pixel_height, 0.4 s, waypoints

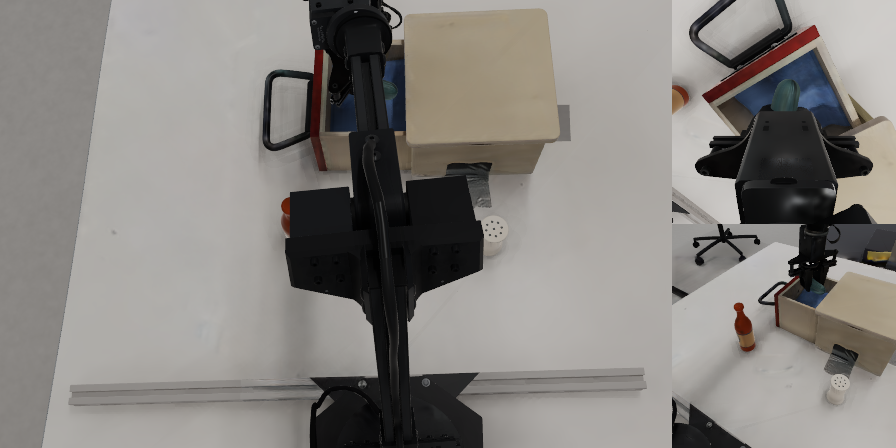R -27 636 371, -1 100 0, 54 1 84, 21. Camera 742, -8 94 32, 100 9 0

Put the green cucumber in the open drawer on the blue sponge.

R365087092501499500479
